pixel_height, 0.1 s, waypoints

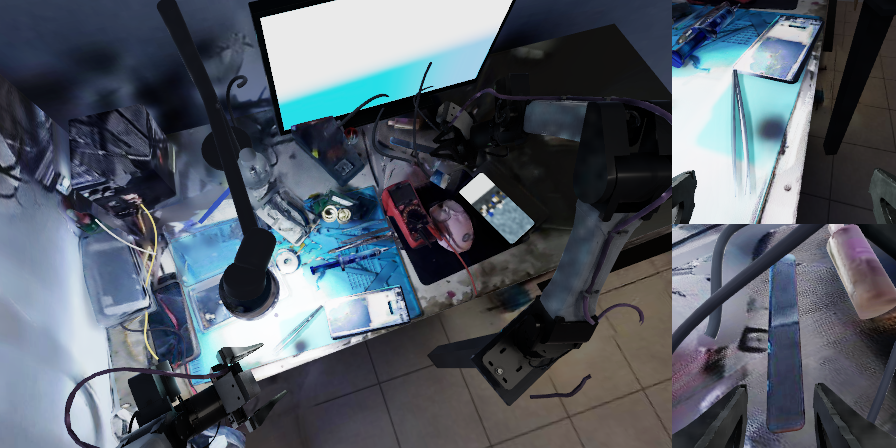R 237 737 486, -71 68 19, 31 5 95, 33. L -123 718 -2, 78 38 49, 53 0 -85, 88. Camera 762, 0 93 37, 100 0 0

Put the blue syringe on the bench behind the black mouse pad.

R449132085505499501499 L268371044499499500501
